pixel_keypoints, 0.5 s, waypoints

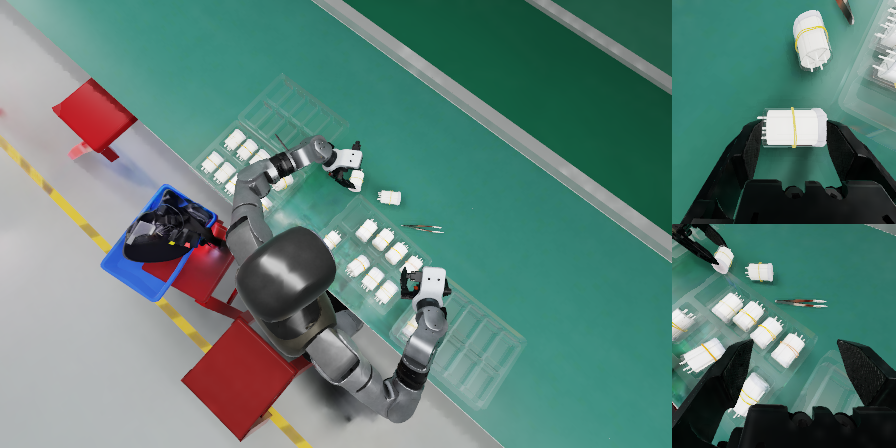R 208 115 869, 8 -59 80, 100 9 -3, 76. L 60 -133 1034, 66 37 65, -27 93 -26, 54. Camera 1009, 0 -24 -97

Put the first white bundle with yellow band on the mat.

R591630505563571506605577508 L493402502519444504524420497
